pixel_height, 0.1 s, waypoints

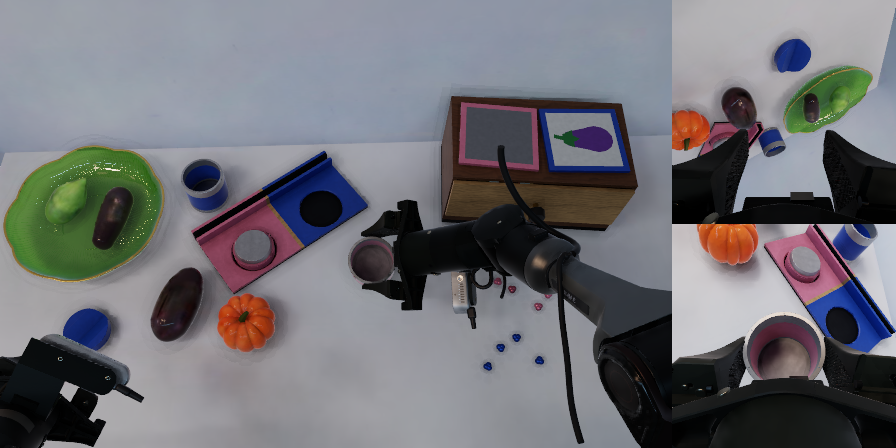R 35 767 375, -67 71 23, -1 -32 95, 66. L -322 660 187, -12 76 64, -87 -39 31, 57. Camera 855, -2 87 49, 100 2 0

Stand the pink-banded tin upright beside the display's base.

R365275061466500507483 L057376194500500500501
